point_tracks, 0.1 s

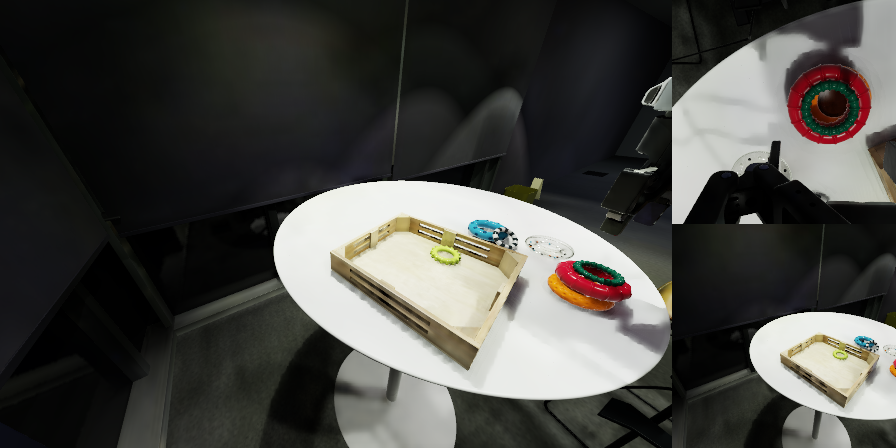R 476 4 346, 7 86 50, -96 19 -19, 77. Camera 333, -4 -88 -48
0: (681.9, 150.2, 0.286)
1: (647.8, 220.9, 0.355)
2: (605.7, 232.1, 0.337)

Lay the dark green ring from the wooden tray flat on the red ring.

0: (690.1, 146.4, 0.278)
1: (651.2, 221.2, 0.346)
2: (610.7, 231.2, 0.325)
